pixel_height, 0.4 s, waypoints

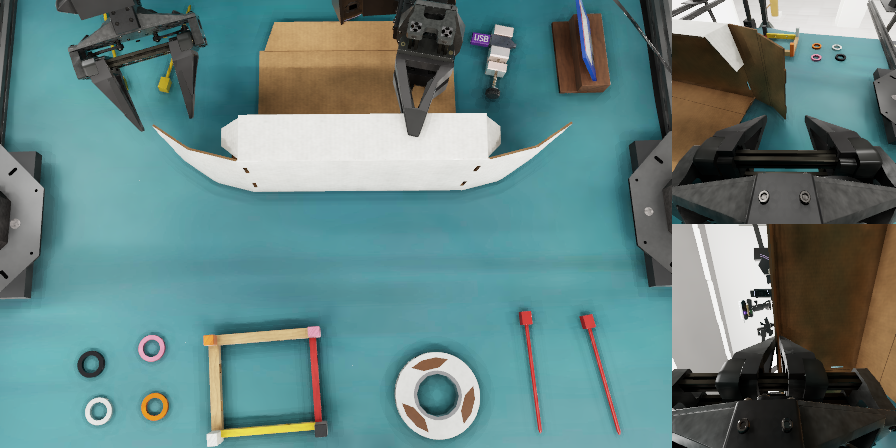R 81 613 242, -22 7 -97, 6 100 6, 3. L -212 694 287, 27 44 -86, -96 3 -29, 56. Camera 766, 0 98 21, 100 0 0

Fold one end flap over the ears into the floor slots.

R414123149501499500497 L133139073495494499499
